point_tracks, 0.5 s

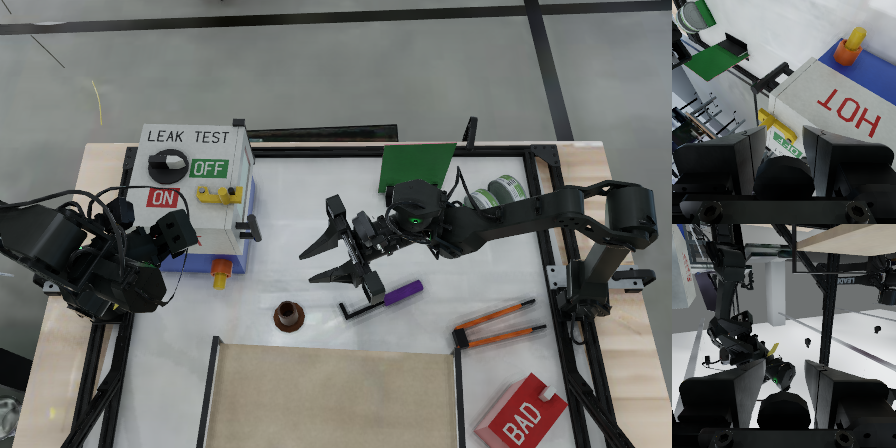R -40 66 820, -92 36 -17, 40 82 -41, 36. L -242 23 827, 45 -20 87, -79 36 50, 30. Camera 1034, -1 -43 -90
0: (380.1, 238.6, 0.841)
1: (304.2, 251.3, 0.832)
2: (317.6, 281.7, 0.809)
10: (121.2, 258.1, 0.723)
11: (172.9, 243.9, 0.839)
12: (193.1, 232.9, 0.814)

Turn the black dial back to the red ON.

0: (380.1, 238.7, 0.841)
1: (304.2, 251.2, 0.832)
2: (317.6, 281.8, 0.809)
10: (137.1, 220.4, 0.741)
11: (173.7, 223.8, 0.862)
12: (192.0, 203.4, 0.850)
